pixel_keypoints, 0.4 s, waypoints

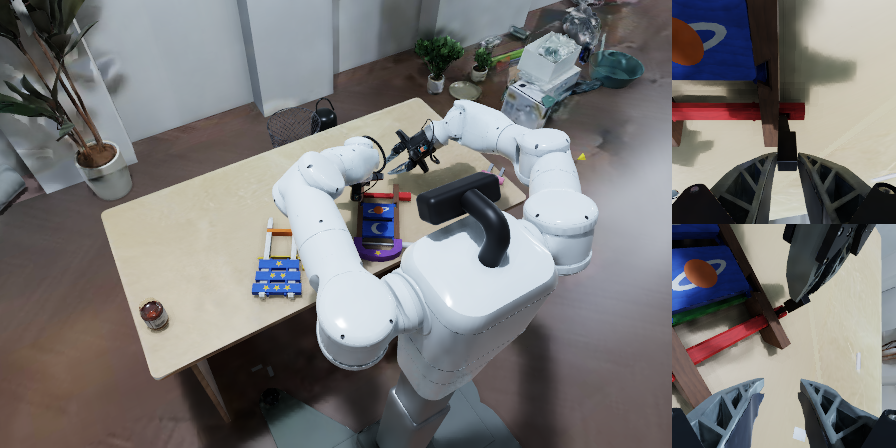R 165 -176 1423, -73 46 51, -61 -78 -17, 24. L 63 -124 1406, 3 14 99, -100 -3 4, 13. Camera 1099, 0 -62 -78

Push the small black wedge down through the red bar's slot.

R586383500559425501548404500 L521427504517442504524441504
